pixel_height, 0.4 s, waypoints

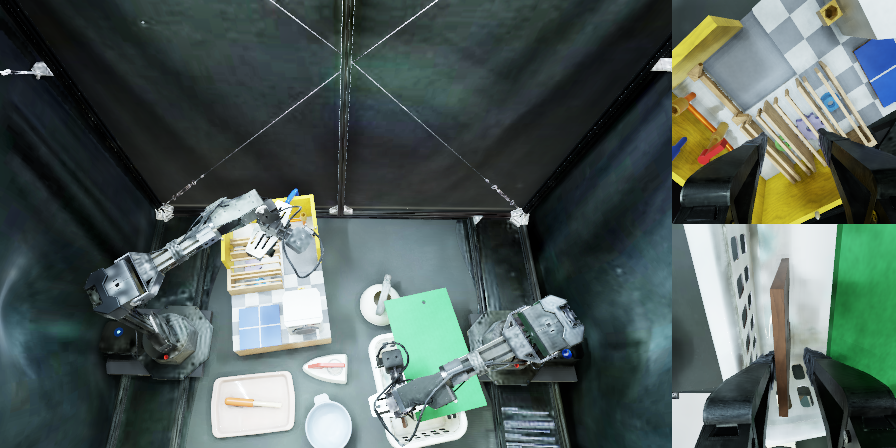R 170 1136 56, 13 99 2, 97 -13 20, 20. L -152 983 424, 9 100 -4, -45 0 -89, 40. Camera 1244, 0 90 44, 100 0 0

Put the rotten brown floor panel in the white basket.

R404404142500500501501 L275246261500500500501
